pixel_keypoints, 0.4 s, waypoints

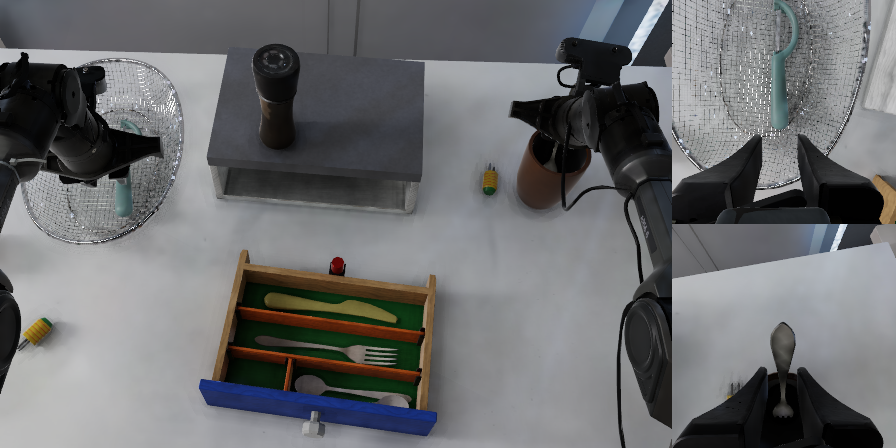R 303 -132 923, 9 -9 99, 98 21 -7, 25. L -287 -62 875, -4 28 96, 99 -10 7, 30. Camera 861, 3 -48 -87

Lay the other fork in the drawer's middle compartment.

R752341497721349496735353498 L242369500295424500250429500
